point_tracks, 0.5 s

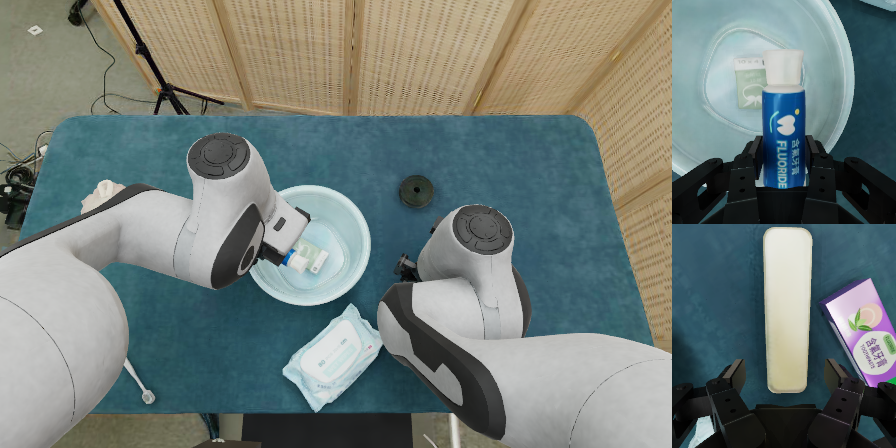R 172 126 769, 0 37 93, 87 46 -18, 70. L -128 38 751, 1 35 94, -53 80 -29, 35. Camera 856, 0 -36 -93
0: (439.4, 273.2, 0.658)
1: (403.6, 277.7, 0.778)
2: (445.9, 300.3, 0.761)
10: (256.0, 221.0, 0.639)
11: (259.9, 255.7, 0.743)
12: (276.9, 232.1, 0.759)

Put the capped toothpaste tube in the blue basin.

0: (439.5, 273.3, 0.658)
1: (403.5, 277.6, 0.778)
2: (445.9, 300.3, 0.761)
10: (301.3, 217.6, 0.670)
11: (303.7, 245.0, 0.778)
12: (309.2, 236.8, 0.784)
